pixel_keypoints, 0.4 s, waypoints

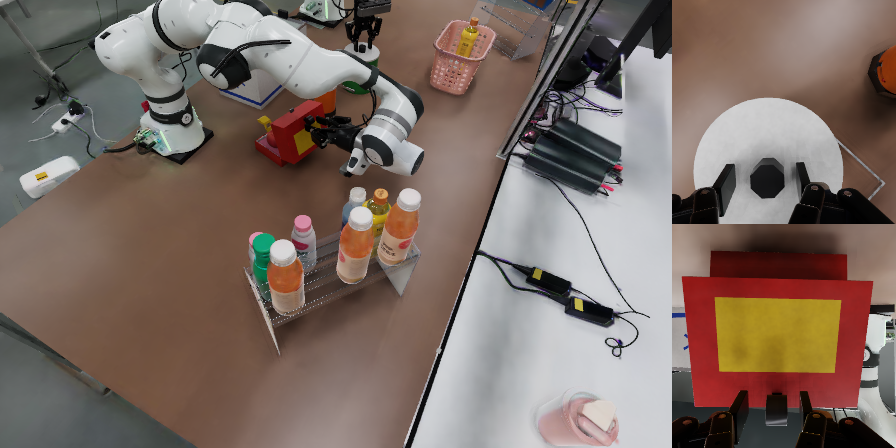R -65 -297 1094, -77 -43 48, -63 62 -47, 45. L 101 -663 1380, 1 69 73, -90 33 -29, 54. Camera 877, 5 -59 -81

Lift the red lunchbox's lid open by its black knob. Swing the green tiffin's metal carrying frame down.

R509370500486342502470360498 L528184499519239500534234498
